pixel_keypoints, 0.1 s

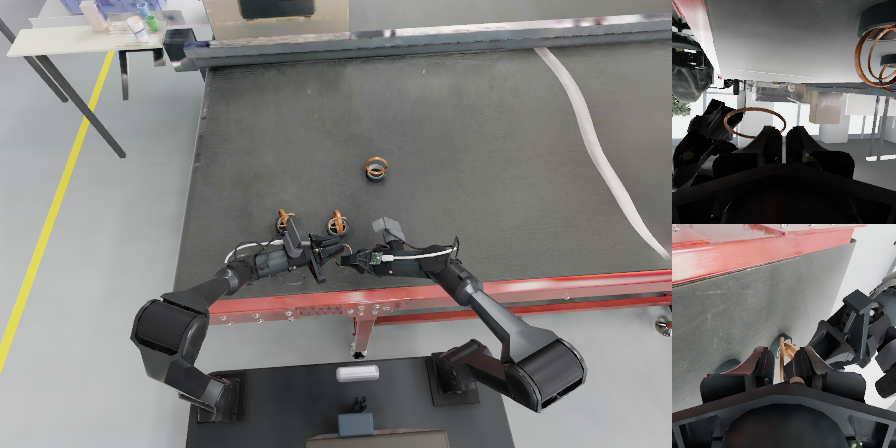R 37 91 864, -75 5 66, -65 -20 -73, 16. L 1 51 889, 91 -23 35, -39 -76 51, 3. Camera 936, -2 -48 -87

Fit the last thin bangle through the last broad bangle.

R555558508519557510508555505 L454550500500527498501534502
